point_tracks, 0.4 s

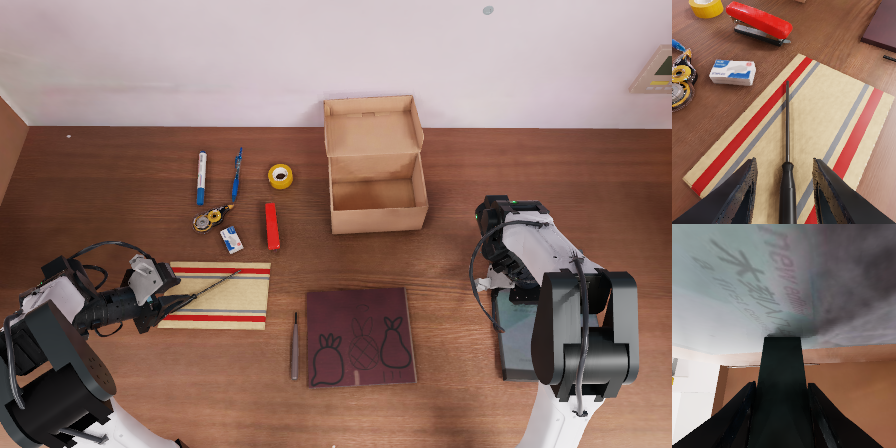R 397 131 876, 71 50 49, 31 -85 43, 33. L -295 126 909, 68 -12 73, 55 74 -39, 36. Camera 921, -2 -46 -89
0: (519.5, 265.7, 0.817)
1: (552.6, 309.5, 0.865)
2: (555.9, 282.8, 0.887)
10: (115.6, 305.8, 0.822)
11: (186.1, 302.5, 0.898)
12: (173.7, 278.9, 0.920)

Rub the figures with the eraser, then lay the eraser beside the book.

0: (537.4, 257.2, 0.826)
1: (535.1, 305.0, 0.900)
2: (549.8, 285.6, 0.914)
10: (115.5, 306.0, 0.822)
11: (186.1, 302.7, 0.898)
12: (173.5, 279.0, 0.920)
